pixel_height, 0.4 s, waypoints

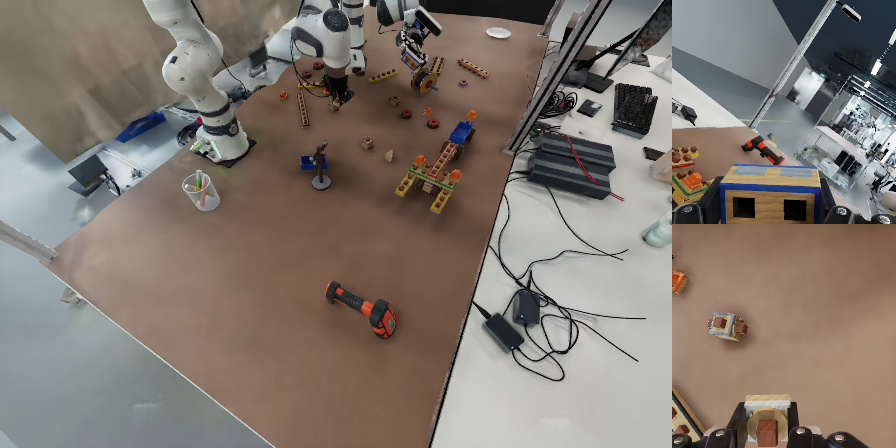R -1 626 1014, 2 91 41, 80 23 -55, 31. L 253 477 1017, -19 -3 -98, -81 -56 17, 64. Camera 765, -1 83 56, 100 2 0

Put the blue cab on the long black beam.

R320106105461452485469 L411059289500500500460
